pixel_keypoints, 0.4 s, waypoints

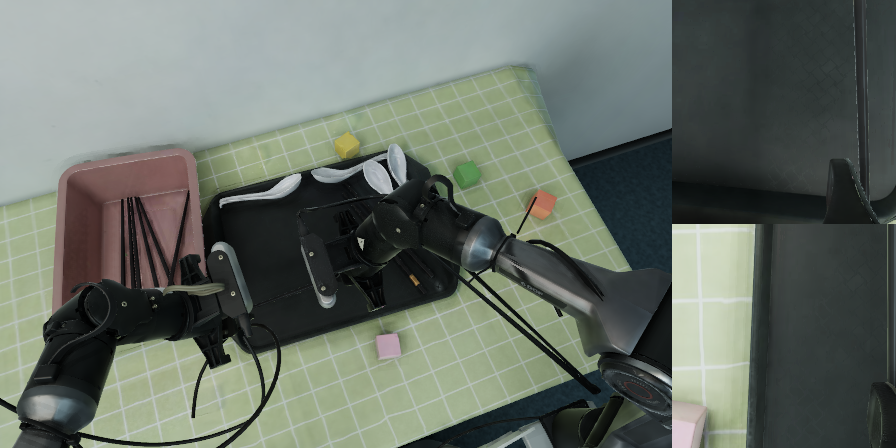R 10 75 680, -32 39 86, -35 -89 28, 6. L -134 115 632, 45 9 89, 35 90 -27, 31. Camera 758, 0 -39 -92

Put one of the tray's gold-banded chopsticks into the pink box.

R537532485507583488503565486 L340633500411646500401599498
